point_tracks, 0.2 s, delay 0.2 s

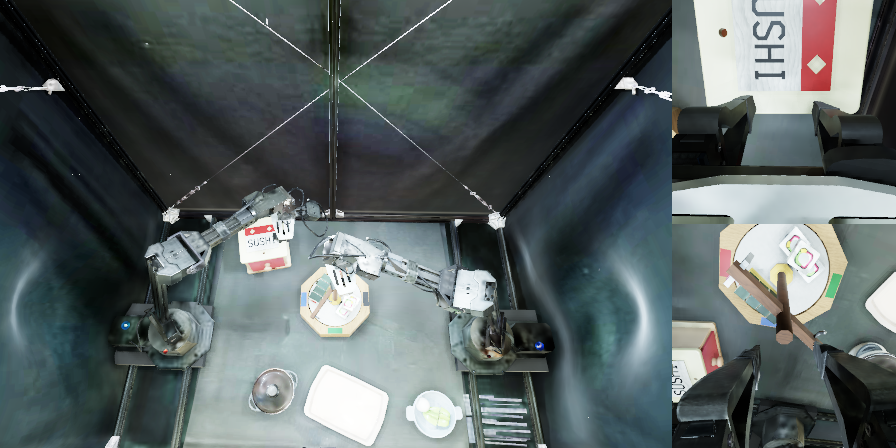R -1 141 1012, -1 44 90, 24 87 -42, 41. L -179 20 1215, -14 45 88, -18 -89 43, 47. Camera 1247, 1 -44 -90
0: (336.3, 261.1, 0.905)
1: (333.0, 266.3, 1.025)
2: (338.6, 287.9, 0.999)
10: (280.2, 212.2, 1.109)
11: (278.6, 221.0, 1.229)
12: (281.1, 239.8, 1.200)

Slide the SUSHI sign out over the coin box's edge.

0: (336.7, 260.7, 0.903)
1: (333.1, 266.2, 1.023)
2: (338.3, 287.4, 0.998)
10: (279.9, 213.0, 1.111)
11: (278.3, 221.6, 1.231)
12: (280.7, 240.6, 1.202)
